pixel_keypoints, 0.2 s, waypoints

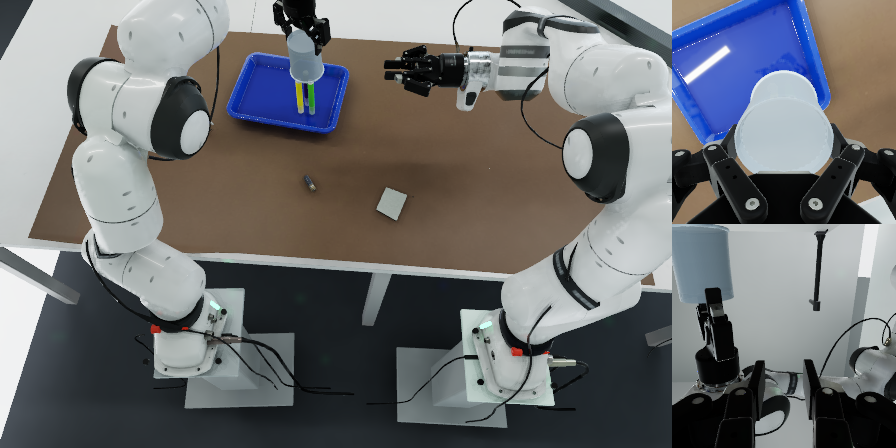R 123 -353 1030, -100 -1 -2, 0 90 -44, 30. L -80 -443 1126, 2 43 90, 85 47 -25, 83. Camera 1073, 1 -44 -90

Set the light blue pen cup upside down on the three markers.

R605272500 L464179514476248517457234507
